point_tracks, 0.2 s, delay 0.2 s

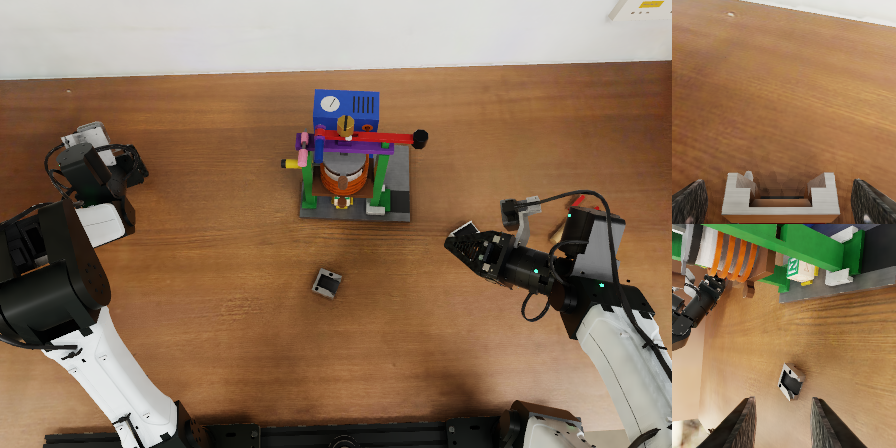R 186 34 671, -76 -26 59, 54 25 80, 27. L -451 -137 869, -35 -57 74, 92 -36 15, 73. Camera 787, 1 -37 -93
0: (535.3, 271.1, 0.600)
1: (450.5, 242.5, 0.652)
2: (460.0, 249.0, 0.690)
10: (109.2, 186.2, 0.779)
11: (134.8, 148.3, 0.876)
12: (88.5, 164.0, 0.862)

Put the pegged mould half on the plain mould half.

0: (535.3, 271.1, 0.600)
1: (450.5, 242.6, 0.652)
2: (460.0, 249.0, 0.690)
10: (110.4, 187.0, 0.782)
11: (135.8, 150.5, 0.880)
12: (91.2, 165.4, 0.866)
